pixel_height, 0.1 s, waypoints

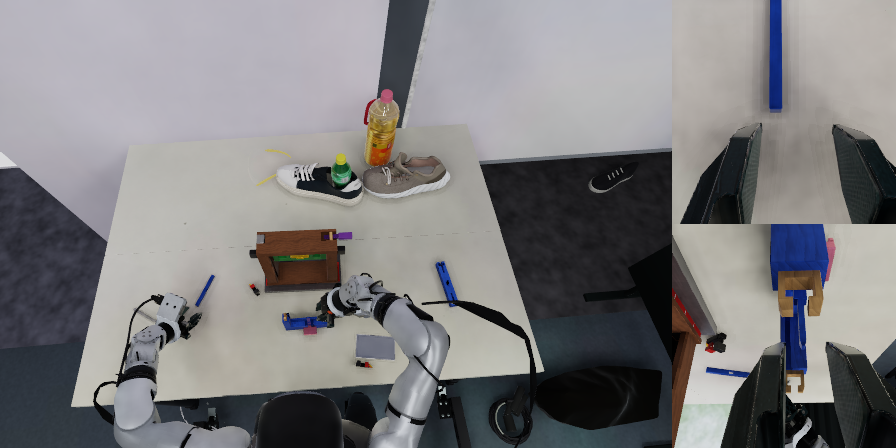R -35 924 251, -50 86 -5, 8 -1 -100, 20. L -365 1001 276, 27 71 65, 93 -2 -36, 36. Camera 1035, 0 88 47, 100 -1 0

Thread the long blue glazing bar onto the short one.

R319314111499500500501 L188311039503497500500
